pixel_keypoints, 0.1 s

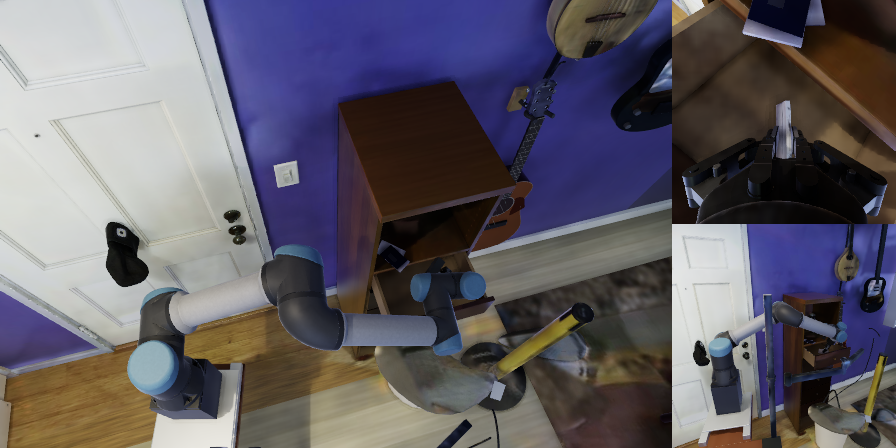R 311 202 1475, -23 12 97, 60 -77 23, 18. Camera 1325, 0 -51 -86

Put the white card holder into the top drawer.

R606589508588592509591584506
